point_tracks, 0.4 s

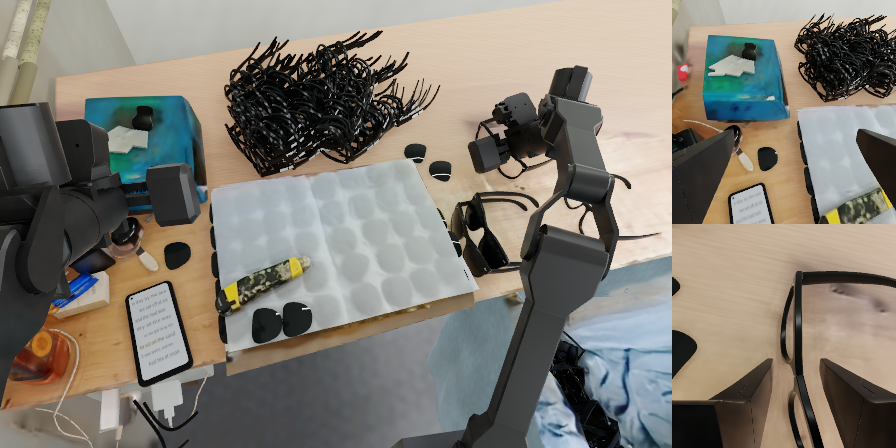R 331 -155 849, -15 -5 99, 93 -34 13, 33. L -246 -44 498, -7 -32 95, 99 -11 4, 86. Camera 676, -1 -54 -84
0: (534.7, 139.5, 0.730)
1: (486.6, 152.4, 0.846)
2: (509.3, 144.3, 0.852)
10: (79.9, 217.6, 0.385)
11: (175.5, 182.7, 0.500)
12: (86.1, 192.2, 0.496)

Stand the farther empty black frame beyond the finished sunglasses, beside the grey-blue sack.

0: (534.6, 139.6, 0.731)
1: (493.6, 150.1, 0.848)
2: (502.3, 147.0, 0.851)
10: (79.8, 217.6, 0.385)
11: (175.5, 182.6, 0.500)
12: (86.0, 192.1, 0.496)
